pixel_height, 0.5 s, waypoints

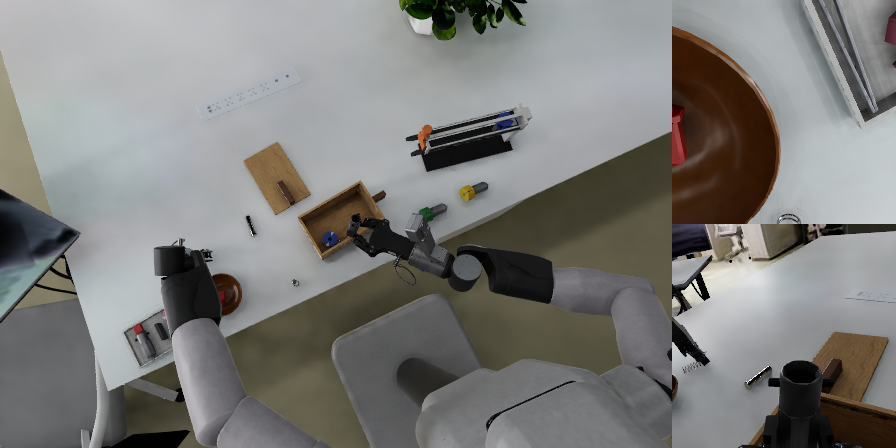R 46 965 203, -90 18 41, 44 23 87, 25. L -354 1102 166, -13 95 27, -99 -12 -7, 14. Camera 1120, 0 98 22, 100 0 0

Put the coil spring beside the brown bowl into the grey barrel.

R356229155500500500487 L196253039500500499487
